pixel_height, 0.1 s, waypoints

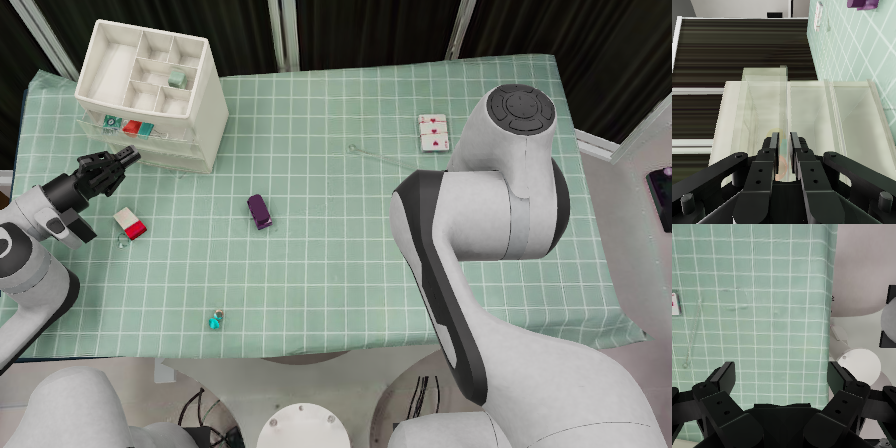R 191 854 339, -1 100 3, 2 3 -100, 85. L -375 1022 530, 78 0 62, 1 100 0, 10. Camera 1161, 1 93 36, 100 -1 0

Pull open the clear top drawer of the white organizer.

L120180139500500501490
